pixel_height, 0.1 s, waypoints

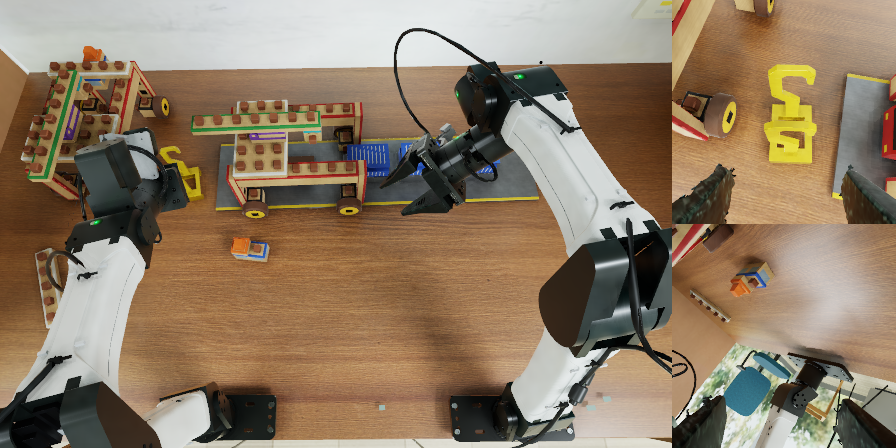R 91 580 272, -72 65 -21, 64 52 -57, 53. L -312 620 326, -17 69 70, 97 1 22, 53. Camera 785, -1 93 36, 100 1 0

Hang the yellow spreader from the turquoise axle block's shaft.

R398195205500501500501 L165182148496502497501
